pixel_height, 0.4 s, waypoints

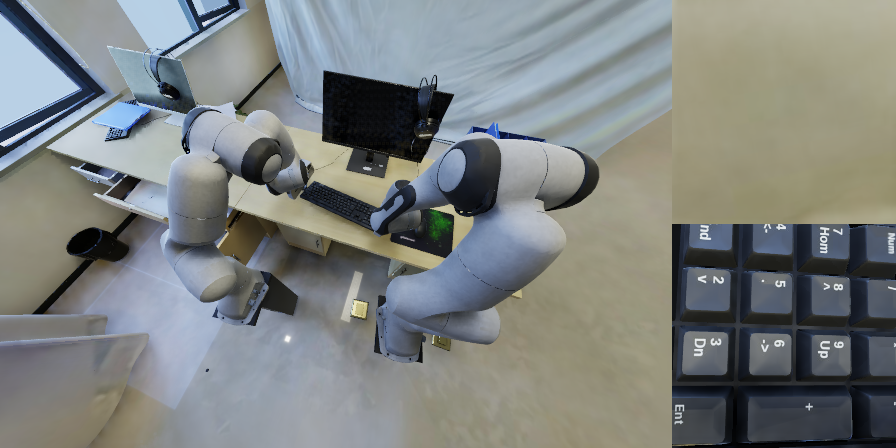R 224 818 444, -6 100 1, 49 2 87, 0. L -171 835 666, 13 99 7, 48 -13 87, 0. Camera 867, 0 88 47, 100 0 0

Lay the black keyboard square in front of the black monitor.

R384216045503480501500 L309194044500482498500
